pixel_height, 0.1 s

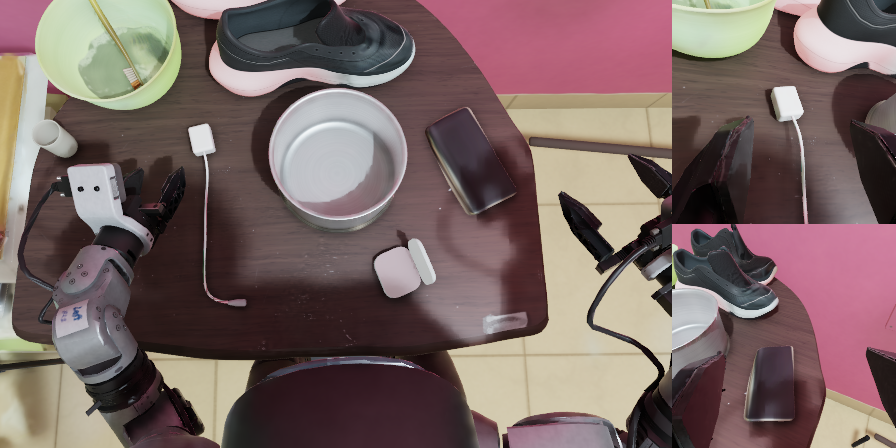R 274 534 150, -47 29 84, 88 2 48, 80. L -216 631 185, 18 48 86, 96 -27 -4, 53. Camera 743, 0 98 19, 100 0 0

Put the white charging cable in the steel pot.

L189157068472483514499
